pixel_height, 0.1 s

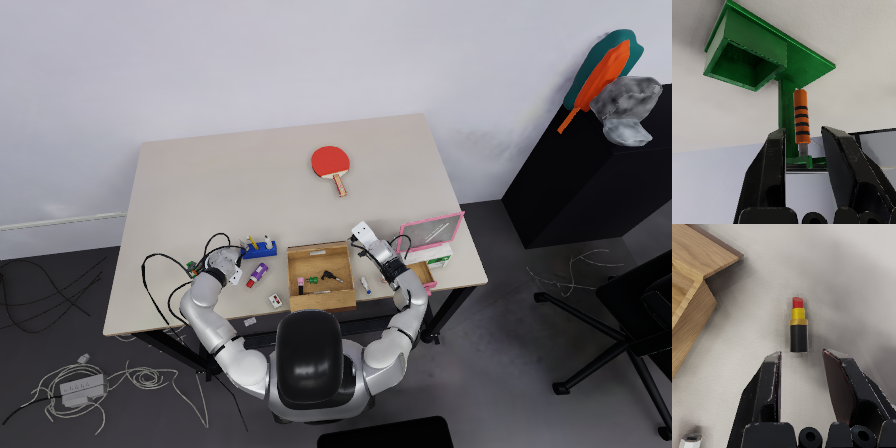R 99 1001 546, -10 84 54, 79 -27 56, 27. L -412 977 456, -63 76 17, -26 -1 -97, 23. Camera 1051, -1 84 54, 100 1 0

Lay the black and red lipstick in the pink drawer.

R370247052501500501499 L203271074500500500501
